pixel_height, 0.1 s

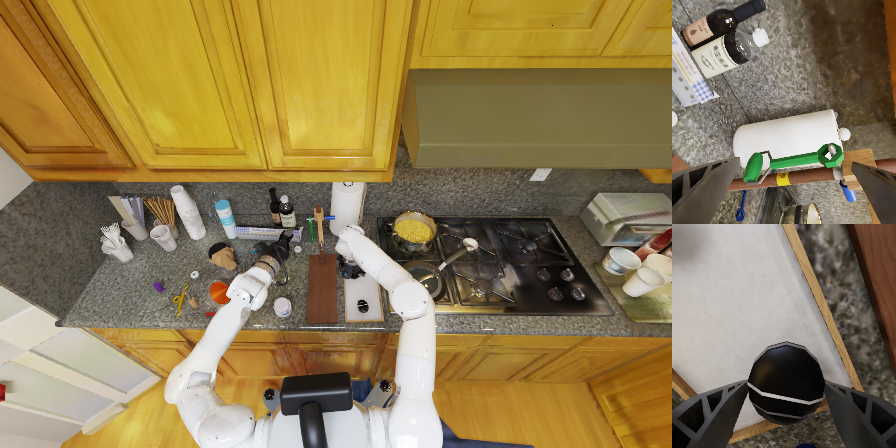R 70 1066 690, 10 98 19, -89 0 46, 50. L -177 833 694, 31 22 92, 38 -92 9, 76. Camera 1111, -1 74 68, 100 1 0

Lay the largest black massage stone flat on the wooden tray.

R354272042500502500457 L291245256520499519502
